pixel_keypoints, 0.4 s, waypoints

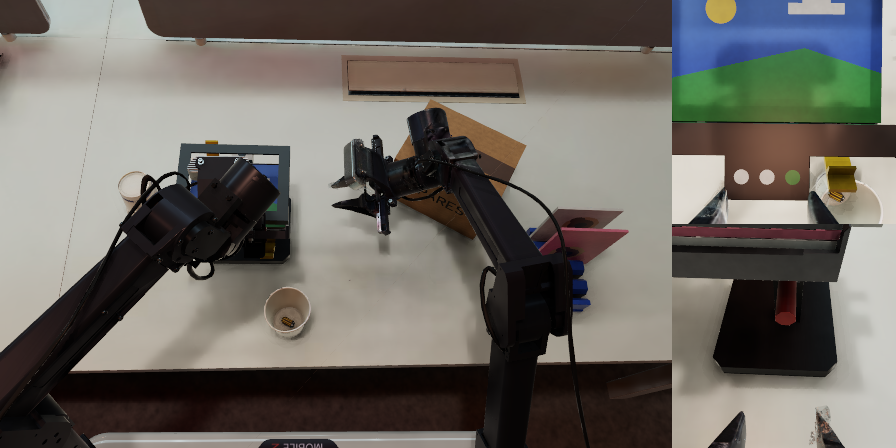R 5 -49 942, -88 21 42, -4 -92 39, 35. L -152 13 795, -7 0 100, 100 1 7, 40. Camera 957, 6 -41 -91

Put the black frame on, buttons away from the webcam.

R572431499506480495505434498 L385518518405515514391515518
